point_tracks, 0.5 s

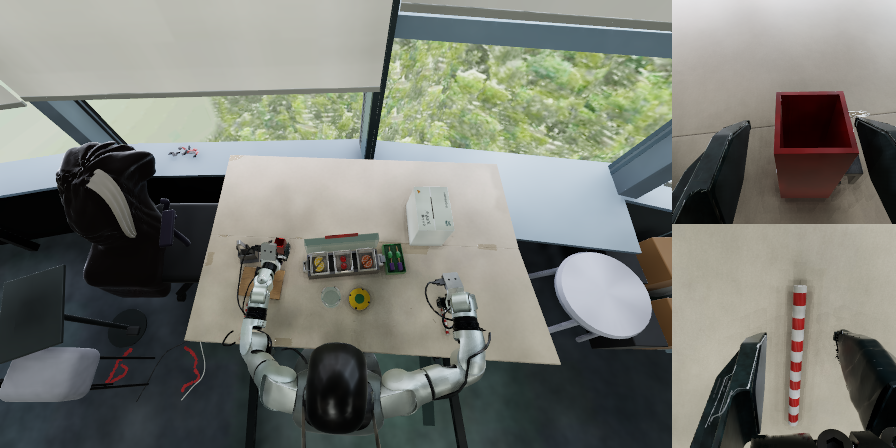R 361 261 982, -2 25 97, 99 -9 4, 39. L -204 71 1064, 16 -68 71, 99 14 -9, 59. Camera 1050, -1 -43 -90
0: (459.9, 303.2, 0.866)
1: (435.9, 303.6, 0.981)
2: (453.4, 301.8, 0.983)
10: (268.4, 270.3, 0.978)
11: (289.9, 245.4, 1.061)
12: (268.7, 242.2, 1.068)

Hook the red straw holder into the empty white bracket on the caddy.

0: (459.9, 303.1, 0.866)
1: (435.6, 303.6, 0.981)
2: (453.5, 301.7, 0.983)
10: (269.2, 270.3, 0.979)
11: (286.0, 244.8, 1.063)
12: (274.6, 242.9, 1.066)
